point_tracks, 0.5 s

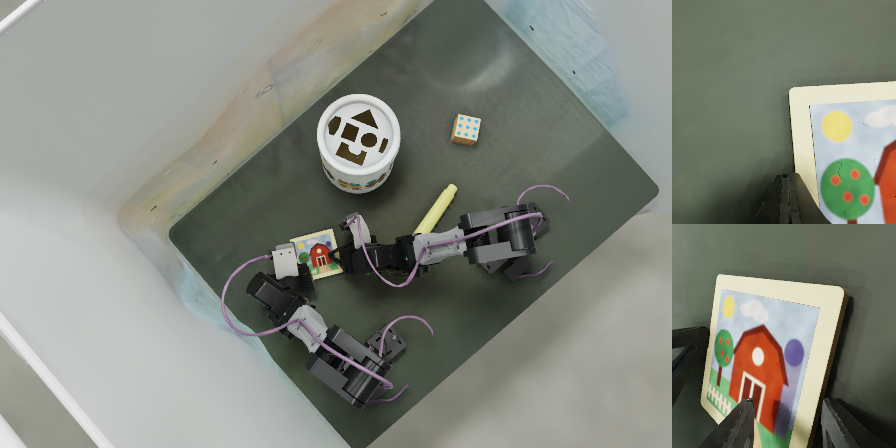R 4 70 1453, -71 -3 70, 67 -31 67, 31. L -107 93 1464, -1 -54 84, 98 -19 -11, 0. Camera 1480, 0 -10 -99
0: (374.7, 255.8, 1.369)
1: (330.4, 256.3, 1.436)
2: (344.5, 249.1, 1.470)
10: (289.8, 292.8, 1.362)
11: (296.4, 261.2, 1.463)
12: (288.5, 262.6, 1.465)

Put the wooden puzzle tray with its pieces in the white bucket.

0: (373.7, 250.1, 1.361)
1: (323.5, 253.2, 1.400)
2: (333.9, 251.2, 1.443)
10: (292.6, 293.4, 1.368)
11: (300.8, 263.6, 1.470)
12: (293.1, 265.1, 1.473)
